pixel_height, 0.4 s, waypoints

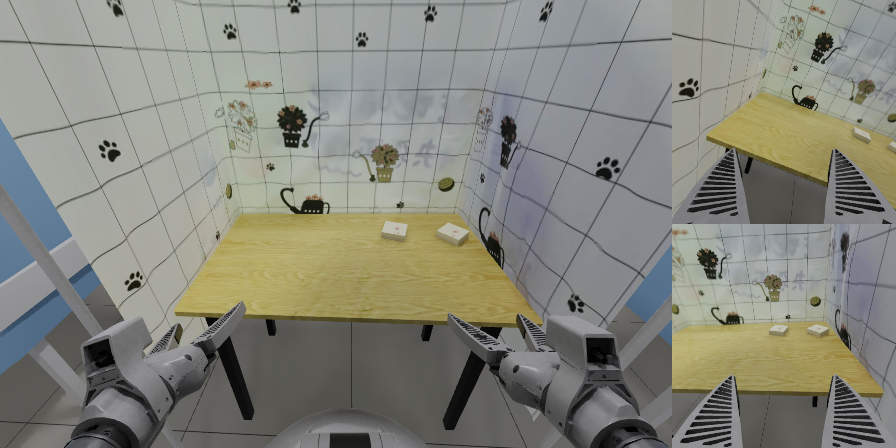R 274 412 335, -3 36 93, 100 4 2, 119. L -238 412 340, -1 34 94, 94 -31 13, 118. Base. Camera 596, 0 52 85, 100 1 0

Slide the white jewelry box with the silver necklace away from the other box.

R486320184 L210319185 B519502500
